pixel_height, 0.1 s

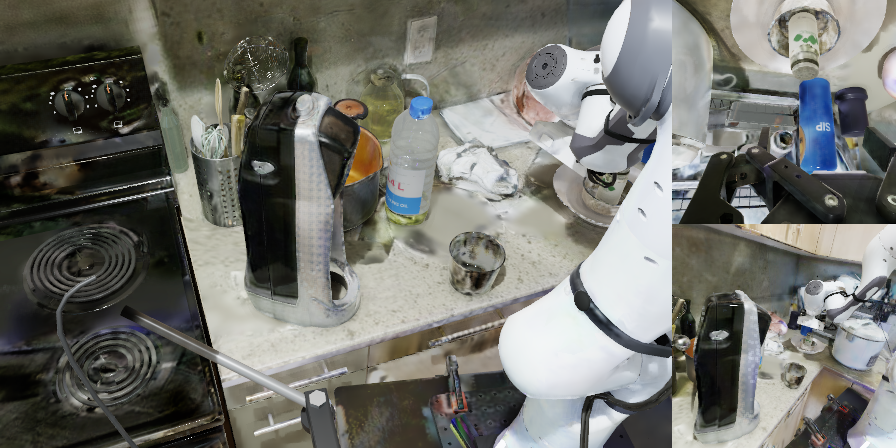R 540 673 944, 66 63 41, -53 1 85, 88. Camera 888, 1 70 72, 100 -1 0

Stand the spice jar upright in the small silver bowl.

done
